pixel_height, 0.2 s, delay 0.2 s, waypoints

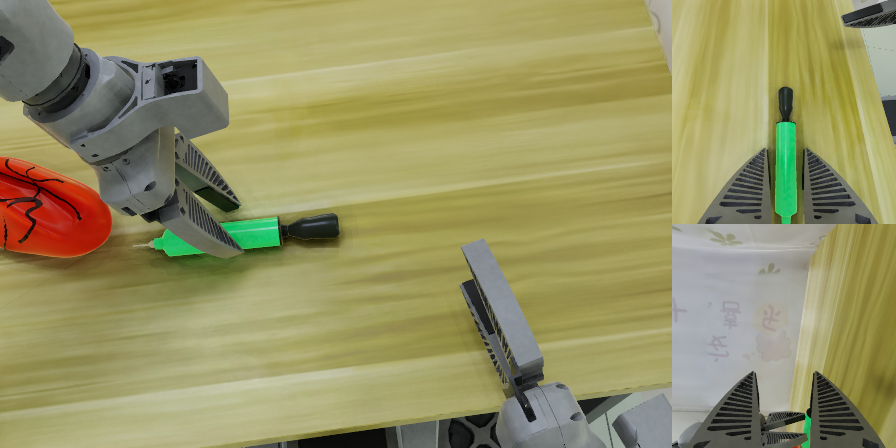R 122 687 241, -33 9 94, 12 99 -5, 73. L -107 762 322, 42 90 -11, 11 -16 -98, 45. Camera 803, 0 92 39, 100 0 0

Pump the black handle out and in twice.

R477277116500500500502 L214210071500500500520
